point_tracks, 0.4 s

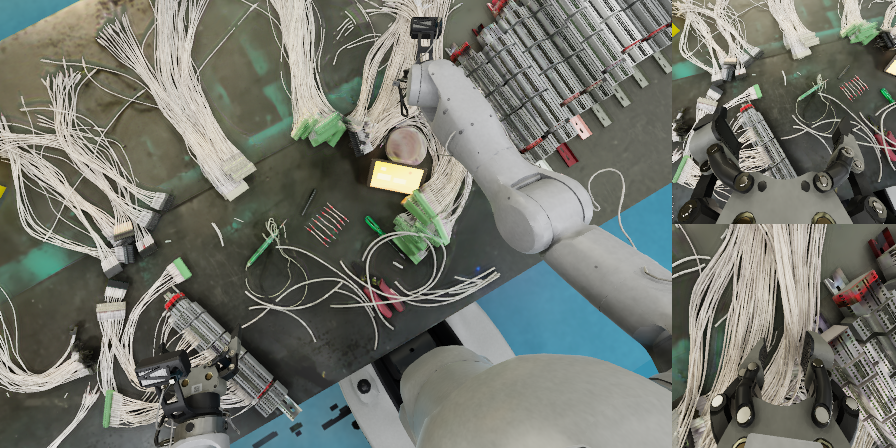R 221 -387 913, 11 -49 86, 99 6 -10, 46. L -242 199 652, -23 -74 64, 96 -27 4, 121. Camera 921, 0 -9 -100
0: (427.7, 78.6, 0.810)
1: (409.6, 71.8, 0.917)
2: (435.8, 72.3, 0.910)
10: (202.7, 402.8, 0.575)
11: (240.8, 322.7, 0.655)
12: (165.2, 344.1, 0.649)

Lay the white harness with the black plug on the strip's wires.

0: (427.8, 78.9, 0.819)
1: (410.0, 72.3, 0.926)
2: (435.8, 72.7, 0.919)
